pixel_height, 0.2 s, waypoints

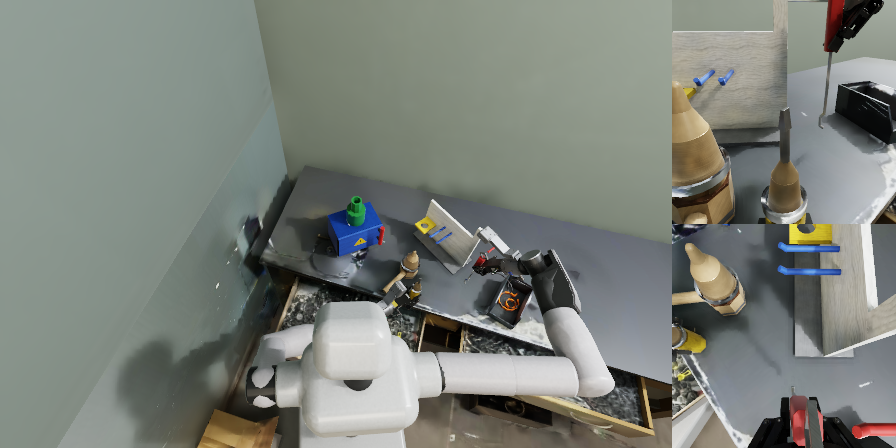R 489 1148 581, -29 87 41, 82 0 57, 18. L 279 1294 544, 80 31 52, 55 0 -84, 35. Camera 1340, -2 83 56, 100 2 0

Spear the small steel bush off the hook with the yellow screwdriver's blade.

R480264194500500500482 L414293046500500500465
